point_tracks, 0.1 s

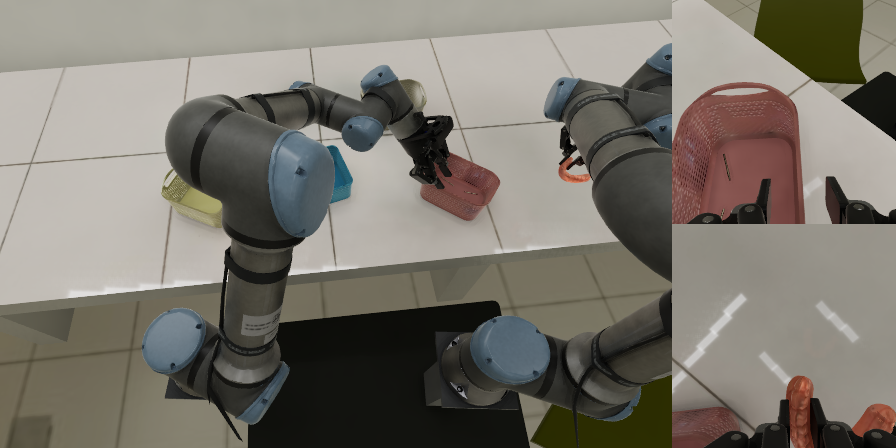R 567 -151 958, -8 42 90, 72 65 -24, 18. L 272 -113 995, 59 65 48, -56 76 -34, 40. Camera 940, -1 -49 -87
0: (602.0, 130.9, 0.850)
1: (561.4, 157.5, 0.963)
2: (574.7, 166.9, 0.954)
10: (420.0, 144.1, 0.938)
11: (437.7, 188.0, 0.985)
12: (448.7, 170.8, 1.005)

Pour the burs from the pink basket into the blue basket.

0: (601.8, 130.9, 0.850)
1: (564.4, 159.7, 0.961)
2: (571.4, 164.7, 0.956)
10: (423.3, 156.5, 0.966)
11: (440.3, 198.7, 1.013)
12: (451.0, 181.7, 1.033)
